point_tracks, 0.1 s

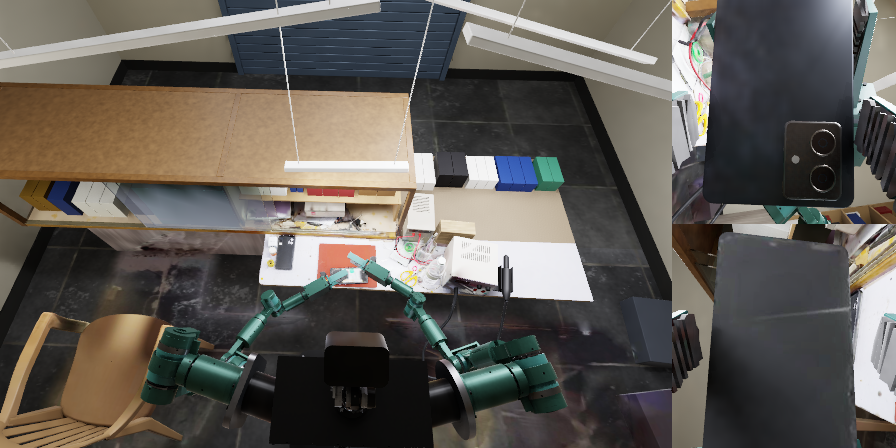R 68 141 1443, -83 -47 31, 16 32 93, 80. L 31 203 1427, 88 -45 15, 0 -33 -95, 75. Camera 1528, 1 -47 -88
0: (378.4, 274.1, 1.406)
1: (351.3, 255.8, 1.397)
2: (354.3, 261.5, 1.490)
10: (317.1, 289.3, 1.408)
11: (344.0, 272.5, 1.382)
12: (343.6, 277.1, 1.472)

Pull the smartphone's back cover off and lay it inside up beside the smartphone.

0: (378.0, 274.2, 1.410)
1: (351.0, 256.0, 1.400)
2: (353.9, 261.7, 1.493)
10: (317.1, 289.2, 1.408)
11: (343.9, 272.7, 1.386)
12: (343.6, 276.8, 1.467)
